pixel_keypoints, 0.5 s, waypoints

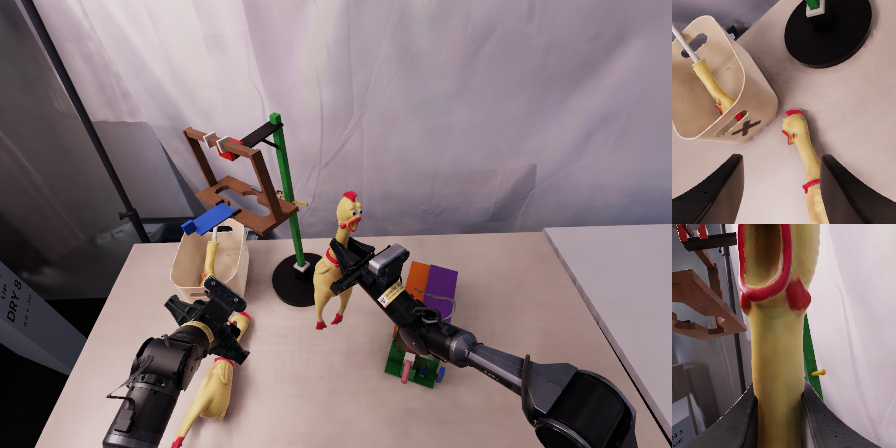R 10 37 695, -65 -68 34, 70 -37 60, 19. L -219 179 669, -2 1 100, 79 62 1, 46. Camera 894, -2 -70 -71

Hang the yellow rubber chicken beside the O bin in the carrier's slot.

R547595500501531508509525492 L304582268361533307335488268
